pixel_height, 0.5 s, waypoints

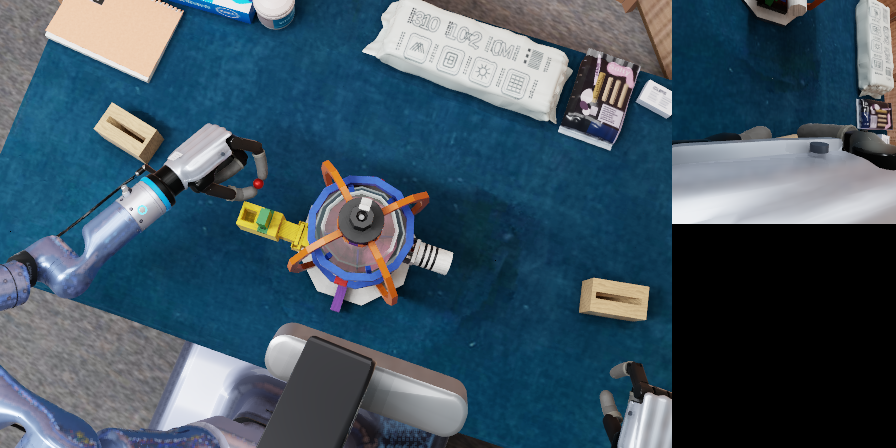R 373 1079 -40, -35 76 55, 29 -47 83, 21, tips -23 85 132, -28 125 132, -29 84 76, -47 87 73, -63 88 64. L -119 1159 258, 83 37 -42, 49 -12 86, 14, tips 32 89 131, 37 124 129, 36 85 76, 53 87 71, 71 91 66. Camera 1363, 0 99 17, 100 0 0

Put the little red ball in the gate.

R612385284500500500505t500501500i500499500 L249210197471484466486t500500500
